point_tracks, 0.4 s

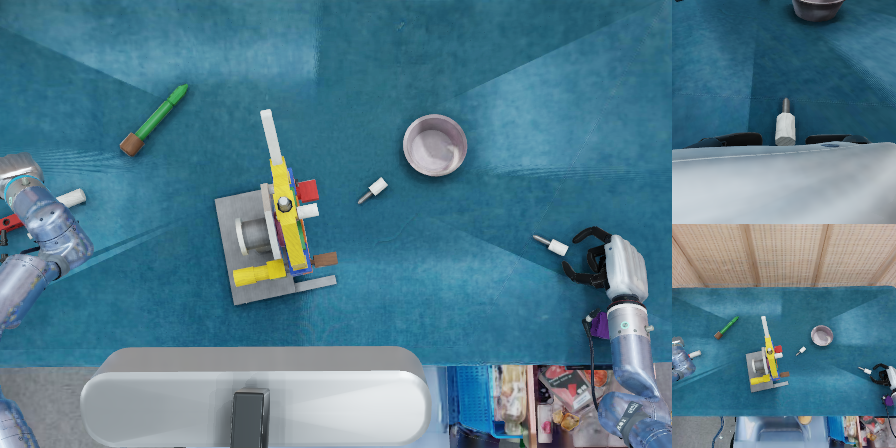R 404 49 1132, -73 -28 63, 46 -88 14, 36, tips -17 92 118, -34 118 143, -35 76 91, -47 74 74, -61 70 60. L -510 -40 1121, 8 38 92, -53 -76 36, 36, tips 10 93 121, 30 119 147, 31 83 91, 43 84 73, 56 79 58. Camera 1152, 0 -16 -99
0: (643.0, 275.5, 1.056)
1: (565.0, 267.4, 1.128)
2: (578.3, 238.5, 1.136)
3: (-0.017, 0.092, 0.118)
4: (-0.034, 0.118, 0.143)
5: (-0.035, 0.076, 0.091)
6: (-0.047, 0.074, 0.074)
7: (-0.061, 0.070, 0.060)
10: (-3.5, 167.8, 1.011)
11: (30.0, 187.9, 1.131)
12: (42.1, 212.7, 1.111)
13: (0.010, 0.093, 0.121)
14: (0.030, 0.119, 0.147)
15: (0.031, 0.083, 0.091)
16: (0.043, 0.084, 0.073)
17: (0.056, 0.079, 0.058)

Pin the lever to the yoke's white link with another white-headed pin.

0: (635.2, 272.3, 1.064)
1: (557.6, 265.7, 1.136)
2: (572.4, 234.0, 1.145)
4: (-0.034, 0.117, 0.143)
10: (-3.3, 167.7, 1.011)
11: (29.5, 186.6, 1.132)
12: (42.9, 213.9, 1.110)
13: (0.009, 0.093, 0.120)
14: (0.030, 0.118, 0.147)
